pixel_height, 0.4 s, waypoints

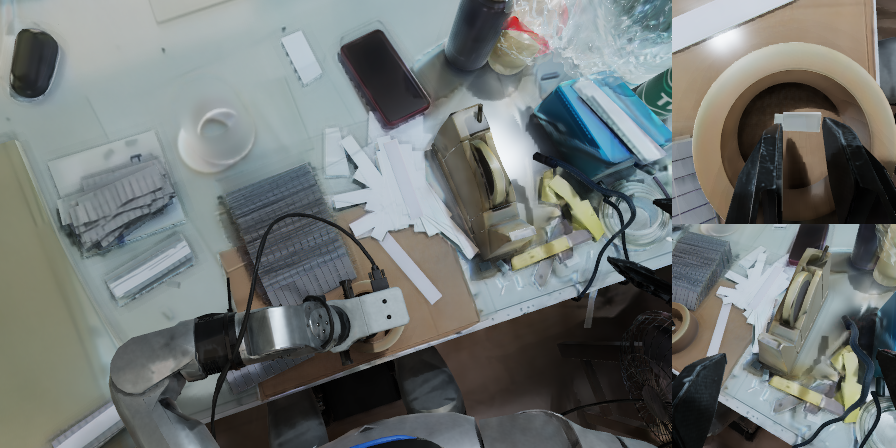R 332 602 114, -62 57 54, 69 8 72, 82. L 51 802 29, 51 85 10, 26 -4 -97, 19. Camera 837, 0 98 20, 100 0 0

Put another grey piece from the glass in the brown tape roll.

R640233234 L373315026503501500495
